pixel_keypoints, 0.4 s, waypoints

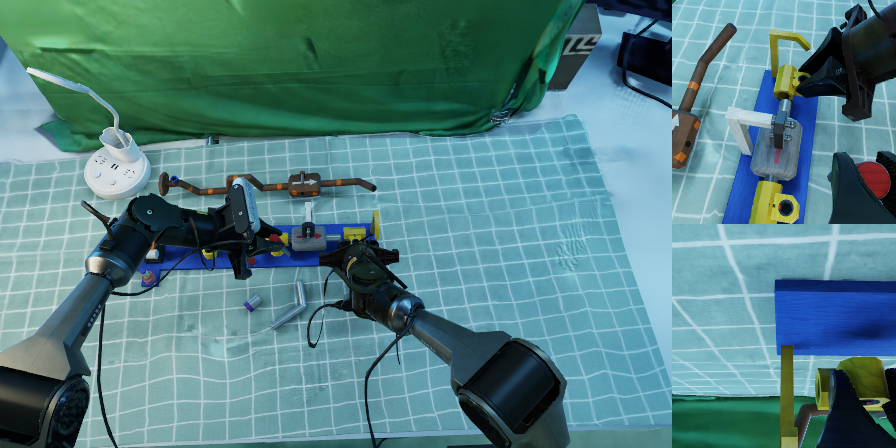R 39 43 914, -5 -28 96, -100 4 -4, 24. L -104 27 791, 74 14 66, 21 89 -41, 18. Camera 902, 2 -43 -90

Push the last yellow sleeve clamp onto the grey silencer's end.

R525568501527534501510535501 L375510500440533504439515496
